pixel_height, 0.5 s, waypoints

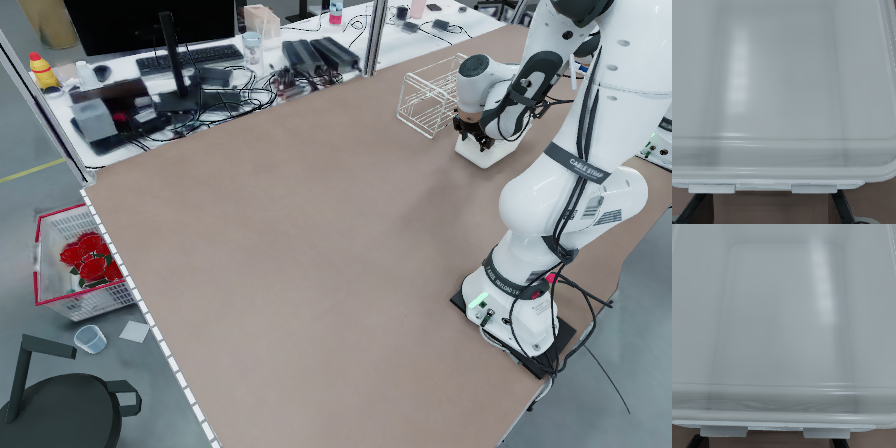R 692 669 1119, -38 87 -32, -67 -1 74, 70. L 504 670 963, 41 86 32, 64 -2 -77, 69. Camera 750, 6 75 66, 100 -8 0

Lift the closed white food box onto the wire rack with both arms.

R506130048498501501499 L473150048502500501499
